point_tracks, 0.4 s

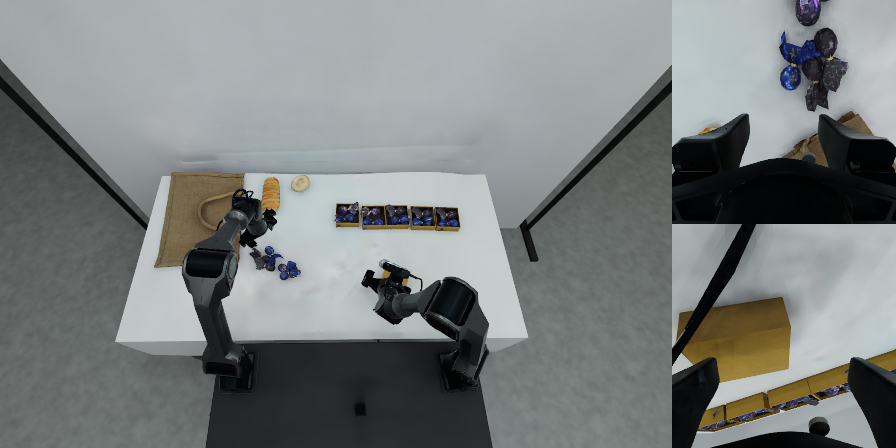R 158 181 1124, 7 -18 98, -91 -41 -1, 96. L -245 36 1150, -3 36 93, -63 71 -30, 66. Camera 1141, 0 -48 -88
0: (388.0, 294.4, 1.007)
1: (401.7, 287.7, 1.125)
2: (368.7, 272.9, 1.124)
10: (254.7, 221.7, 1.038)
11: (252.1, 244.7, 1.137)
12: (270.4, 225.7, 1.163)

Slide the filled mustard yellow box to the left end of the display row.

0: (391.5, 300.2, 1.005)
1: (409.3, 292.1, 1.116)
2: (375.1, 277.8, 1.126)
10: (254.8, 221.7, 1.038)
11: (252.0, 244.8, 1.137)
12: (270.6, 225.6, 1.163)
